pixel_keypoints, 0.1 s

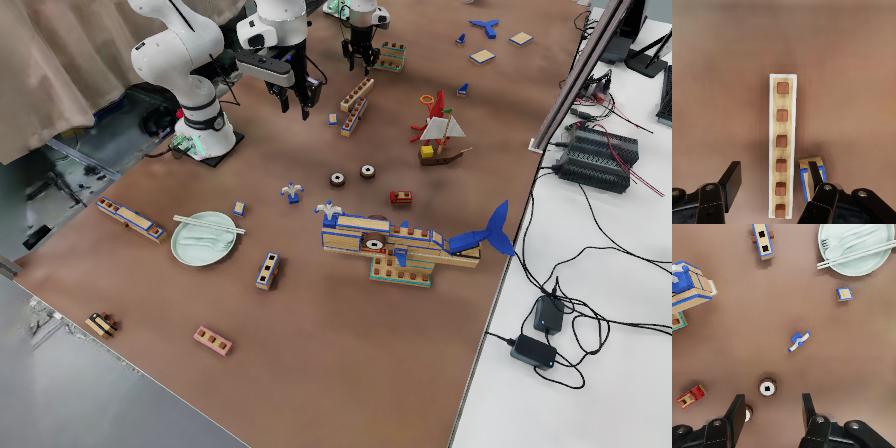R -95 -262 854, 1 57 82, -88 -38 28, 51. L 86 -566 1355, 0 59 81, 85 43 -31, 59. Camera 901, -1 -57 -82

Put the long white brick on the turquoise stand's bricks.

R454260500 L528219503536272504517261504
